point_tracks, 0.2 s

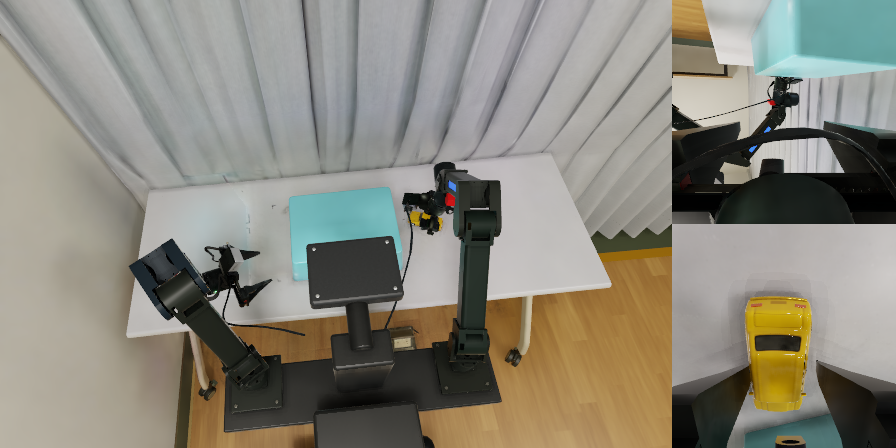R 283 -10 1284, -18 44 88, -28 84 -47, 53. L -191 111 1037, 88 -25 40, -43 -77 48, 83. Camera 1135, -2 -50 -87
0: (440.3, 202.6, 1.178)
1: (427.1, 211.6, 1.301)
2: (423.0, 230.6, 1.267)
10: (214.7, 281.6, 0.989)
11: (254.8, 251.1, 1.062)
12: (268.7, 284.0, 1.012)

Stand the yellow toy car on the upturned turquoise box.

0: (439.2, 203.9, 1.182)
1: (425.1, 218.6, 1.295)
2: (423.4, 226.5, 1.280)
10: (214.8, 281.8, 0.990)
11: (254.8, 251.2, 1.062)
12: (268.8, 284.2, 1.012)
